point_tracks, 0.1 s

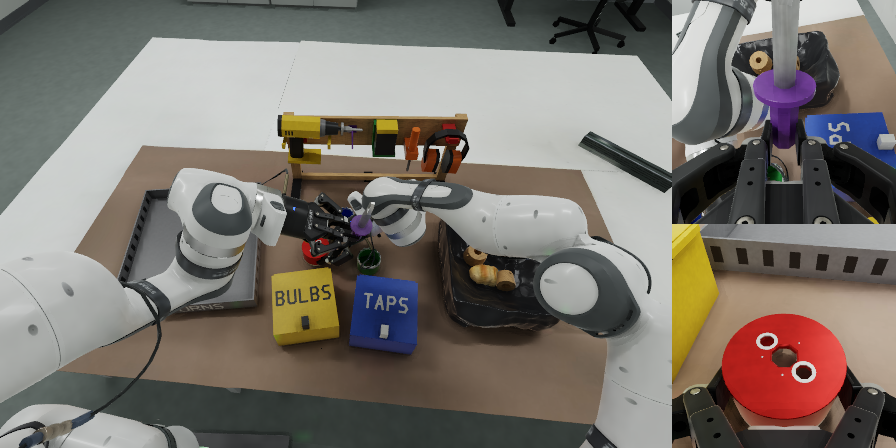R -58 78 983, -82 47 32, -23 -79 57, 78. L 34 18 715, 88 23 41, -5 91 -42, 22. Camera 866, -1 -58 -81
0: (350.7, 231.7, 0.945)
1: (319.4, 266.0, 0.955)
2: (312.6, 237.4, 1.011)
10: (299.1, 219.1, 0.666)
11: (352.1, 242.1, 0.706)
12: (352.6, 223.6, 0.724)

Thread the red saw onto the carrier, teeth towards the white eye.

0: (352.0, 218.9, 0.897)
1: (317.6, 248.9, 0.919)
2: (313.3, 231.7, 0.952)
10: (300.0, 217.6, 0.666)
11: (353.2, 236.3, 0.710)
12: (353.5, 227.5, 0.718)
